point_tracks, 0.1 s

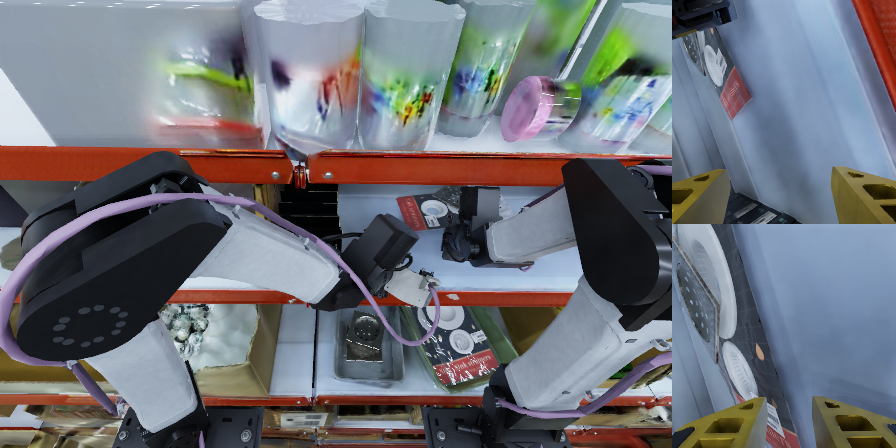R 270 21 717, 15 -7 99, -15 98 9, 22. L 106 71 610, 42 -5 91, -35 92 20, 52. Camera 874, 2 -70 -72
0: (467.3, 239.6, 0.599)
1: (455.1, 224.2, 0.715)
2: (451.7, 242.3, 0.719)
10: (370.9, 272.1, 0.501)
11: (383.3, 276.9, 0.617)
12: (397.3, 244.0, 0.602)

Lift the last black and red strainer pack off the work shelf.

0: (467.3, 238.6, 0.598)
1: (455.1, 222.6, 0.714)
2: (451.7, 241.0, 0.718)
10: (370.9, 272.1, 0.501)
11: (383.3, 276.9, 0.617)
12: (397.4, 243.8, 0.602)
